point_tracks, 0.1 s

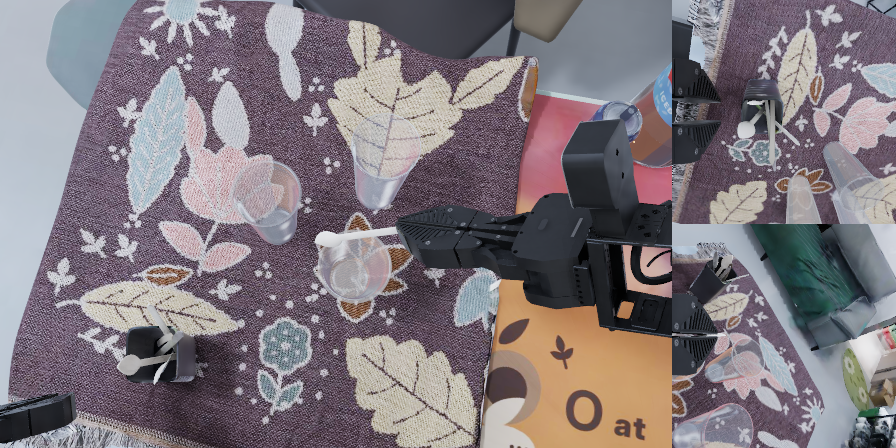R 74 8 615, -76 -9 64, 53 -66 53, 2. L -284 187 648, 38 3 93, 92 -15 -37, 17. Camera 923, 0 -25 -97
0: (532.0, 246.6, 0.538)
1: (407.3, 240.0, 0.609)
2: (417.8, 225.1, 0.621)
10: (-56.0, 442.1, 0.537)
11: (69.9, 407.7, 0.641)
12: (42.1, 409.5, 0.655)

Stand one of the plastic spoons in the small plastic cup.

0: (525.0, 249.5, 0.531)
1: (404.1, 243.2, 0.608)
2: (414.2, 228.7, 0.618)
10: (-46.1, 441.8, 0.544)
11: (74.7, 409.1, 0.650)
12: (45.6, 411.4, 0.663)
